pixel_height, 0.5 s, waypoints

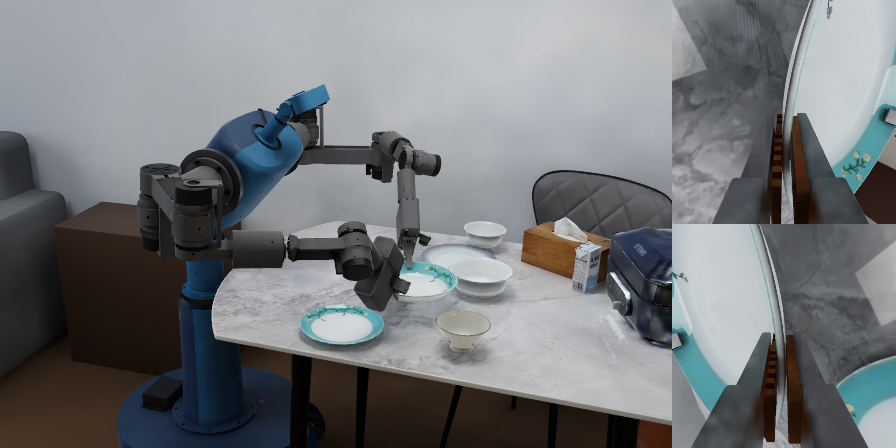R 132 724 1514, 34 74 58, -39 68 -62, 3. L 181 724 1692, -1 73 -68, 1 -68 -73, 3. Base. Head 0 67. Camera 796, 0 34 94, 100 0 0

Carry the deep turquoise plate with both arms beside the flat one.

R365281067500500500497 L382252067500500500497 B500500500
